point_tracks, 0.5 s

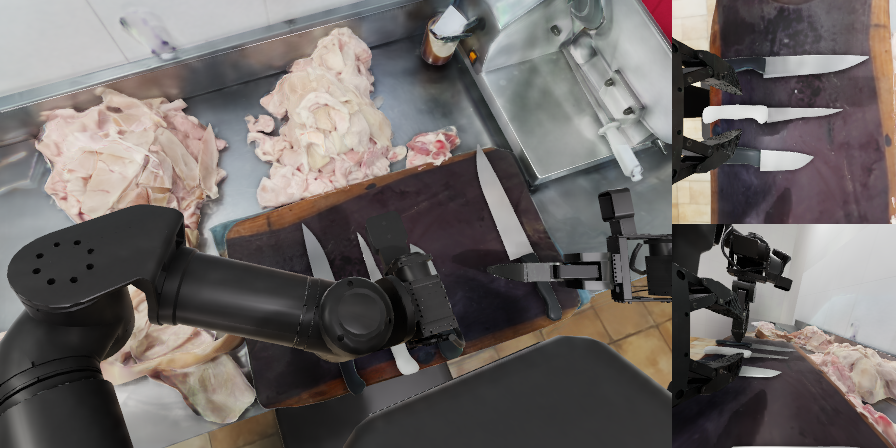R 254 78 671, -98 4 20, 21 10 97, 55. L 98 164 702, 0 31 95, 96 -27 9, 56. Camera 807, 0 -32 -95
0: (572.5, 270.9, 0.646)
1: (495.8, 272.5, 0.635)
2: (488.3, 271.8, 0.707)
10: (404.1, 312.7, 0.589)
11: (414.2, 313.8, 0.706)
12: (372.1, 326.9, 0.699)

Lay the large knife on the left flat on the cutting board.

0: (616.4, 291.6, 0.597)
1: (521.7, 280.1, 0.643)
2: (534.3, 272.7, 0.701)
10: (404.1, 312.6, 0.589)
11: (414.3, 313.7, 0.706)
12: (372.0, 326.9, 0.699)
